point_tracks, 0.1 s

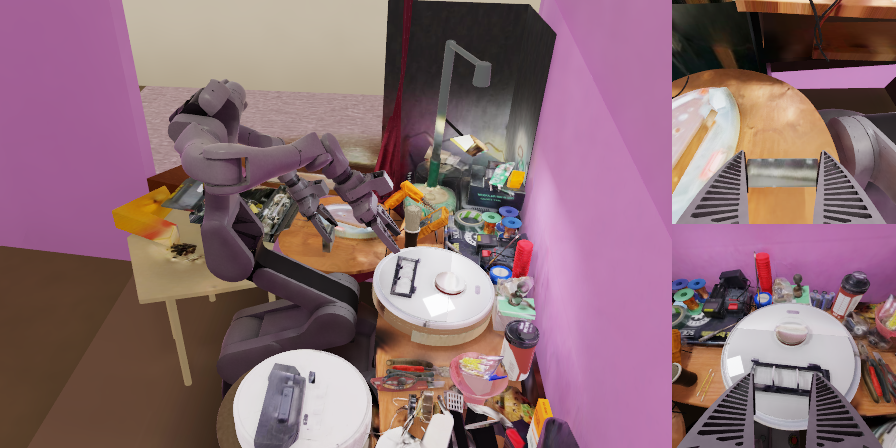R 166 45 1656, 59 70 40, -11 56 -82, 73. L -16 29 2211, 56 74 37, -20 55 -81, 94. Camera 1370, 0 -83 -56
0: (370.9, 209.7, 1.608)
1: (395.9, 230.7, 1.694)
2: (394.8, 250.1, 1.618)
10: (313.3, 207.7, 2.166)
11: (328.5, 240.6, 2.165)
12: (334.7, 223.5, 2.257)

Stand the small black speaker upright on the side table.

0: (370.9, 209.7, 1.608)
1: (395.9, 230.5, 1.695)
2: (394.9, 250.1, 1.618)
10: (313.7, 212.8, 2.177)
11: (329.6, 243.8, 2.184)
12: (334.5, 229.7, 2.259)
